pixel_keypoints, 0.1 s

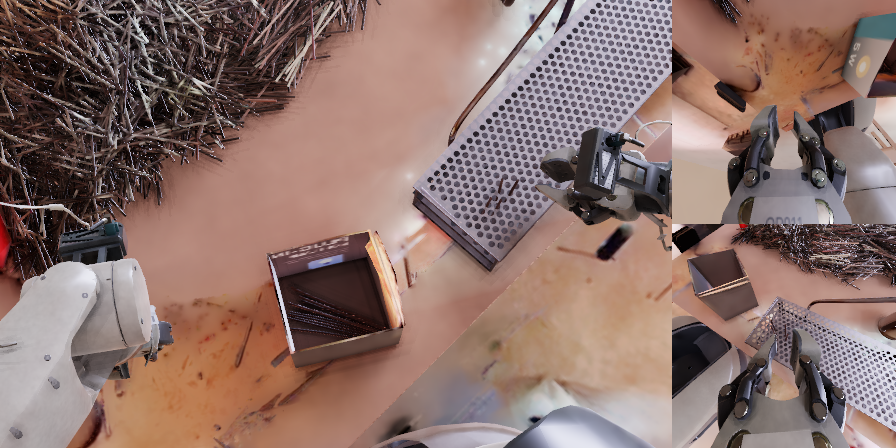R 242 -51 1273, -86 -9 50, 24 -94 25, 18. L -216 136 1190, 0 25 97, 98 -20 5, 20. Camera 1383, 0 -25 -97

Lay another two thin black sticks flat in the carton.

R806450511700465510707415511 L281663500322681500283694500
